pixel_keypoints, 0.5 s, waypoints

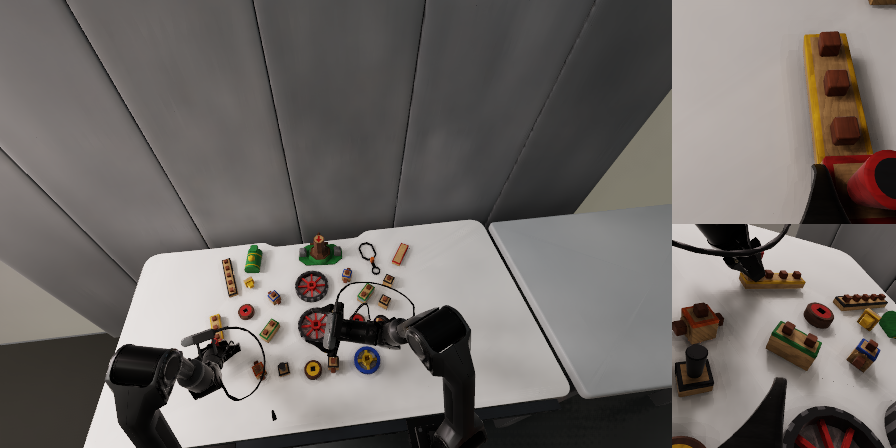R -64 290 914, -90 3 44, 16 -90 40, 77. L -359 368 974, -24 -5 97, 93 -29 21, 31. Camera 1007, -3 -65 -76

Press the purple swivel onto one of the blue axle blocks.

R516659500474681498481625502 L378709502394676504372687501
